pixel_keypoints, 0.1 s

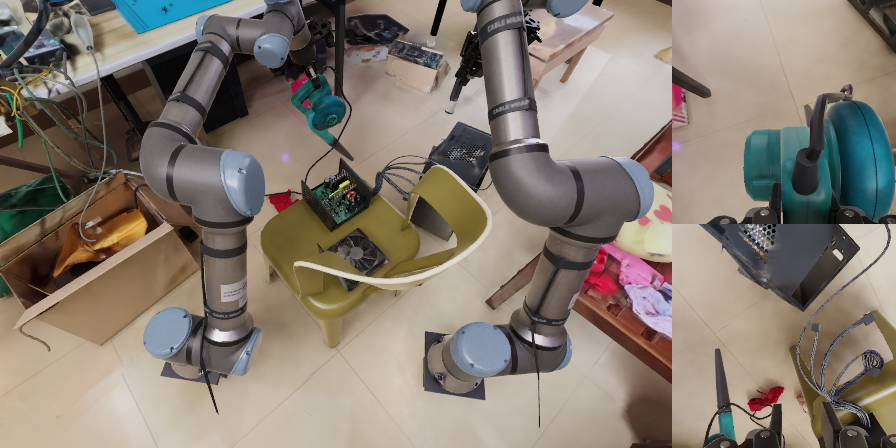R 335 -389 909, -29 54 79, 14 84 -52, 30. L -66 -448 1083, 22 30 93, 38 85 -37, 29. Camera 1225, 1 -52 -85

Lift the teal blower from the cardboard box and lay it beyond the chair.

R655216500622272502630293498 L492272569504312566501307556
